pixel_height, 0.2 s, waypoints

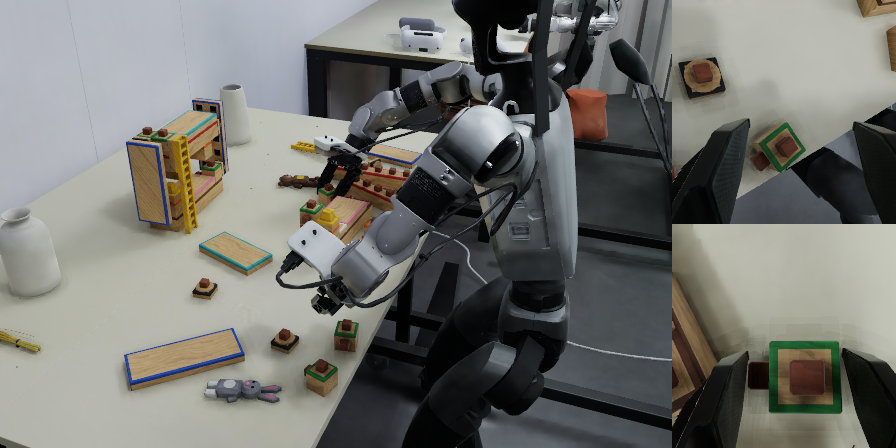R -15 617 1213, -50 77 -39, -59 2 80, 48. L -4 535 758, -20 71 68, 69 -39 61, 55. Camera 638, 0 49 87, 100 0 0

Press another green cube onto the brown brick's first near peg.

R330193027502499498499 L324342070460483513499
